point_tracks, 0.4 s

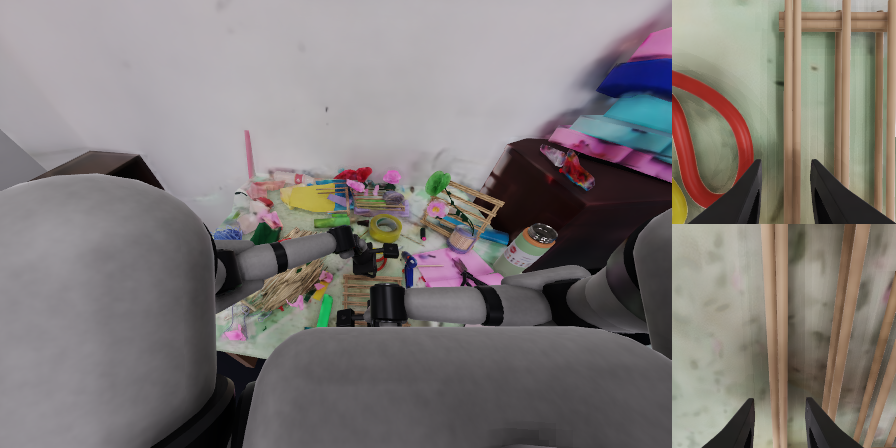R 119 297 576, 9 70 71, 7 -71 70, 27. L 121 159 704, 43 65 63, -6 72 -70, 27. Base. Camera 663, 0 -69 -72
0: (382.2, 315.4, 0.491)
1: (380.1, 342.3, 0.559)
2: (378.8, 323.6, 0.592)
10: (359.0, 251.4, 0.628)
11: (372.6, 278.0, 0.687)
12: (371.8, 265.8, 0.720)
base: (0.000, 0.000, 0.000)

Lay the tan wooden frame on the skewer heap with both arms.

0: (380.5, 318.8, 0.506)
1: (378.8, 344.6, 0.574)
2: (377.6, 326.2, 0.607)
10: (358.5, 257.2, 0.643)
11: (371.8, 283.3, 0.700)
12: (371.1, 270.9, 0.734)
